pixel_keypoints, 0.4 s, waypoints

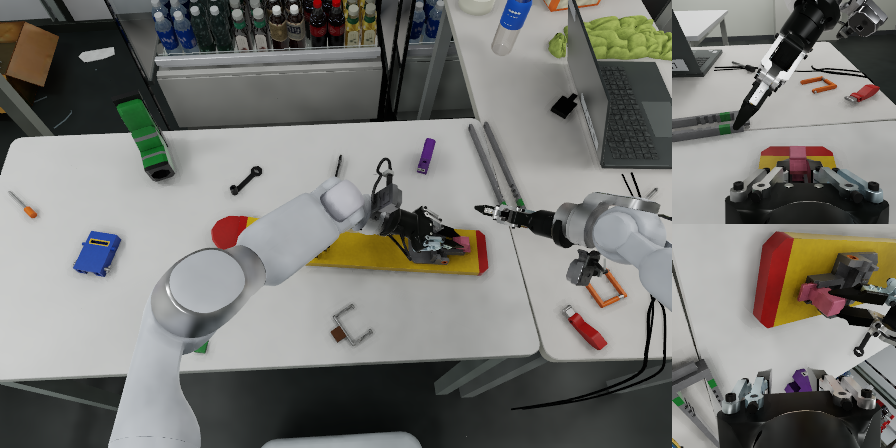R 315 -31 949, -53 -22 82, -82 -10 -56, 40. L 256 38 934, 87 28 40, -6 88 -47, 18. Camera 896, 0 -47 -88

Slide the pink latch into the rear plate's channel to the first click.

R698496500656481498640476502 L571503500618535504617520497
